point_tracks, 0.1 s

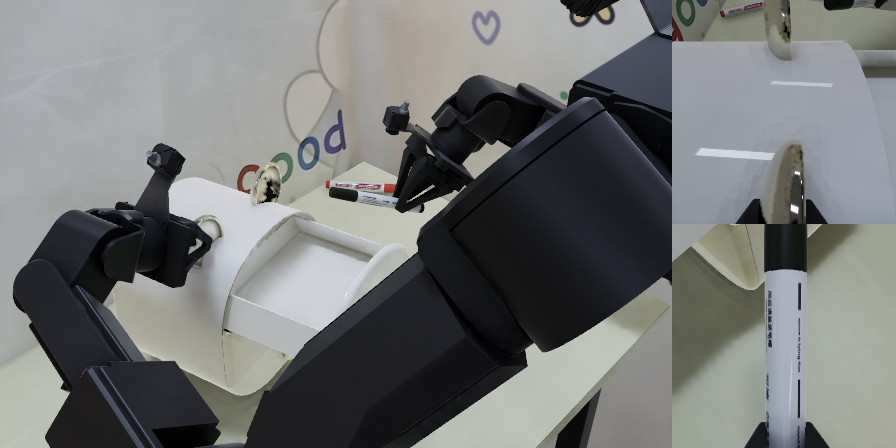R 90 -31 1163, -61 74 29, -26 -53 81, 14. L -158 20 973, 46 -1 89, 85 30 -43, 17. Camera 814, 0 -82 -57
0: (459.8, 133.6, 1.129)
1: (406.2, 207.7, 1.149)
2: (398.1, 195.0, 1.177)
10: (125.9, 245.1, 0.866)
11: (210.2, 246.4, 0.965)
12: (184.9, 236.4, 0.981)

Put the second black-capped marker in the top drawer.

0: (457.0, 130.0, 1.113)
1: (403.2, 204.2, 1.138)
2: (397.5, 196.5, 1.154)
10: (125.7, 245.1, 0.866)
11: (206.4, 244.9, 0.967)
12: (188.2, 237.7, 0.979)
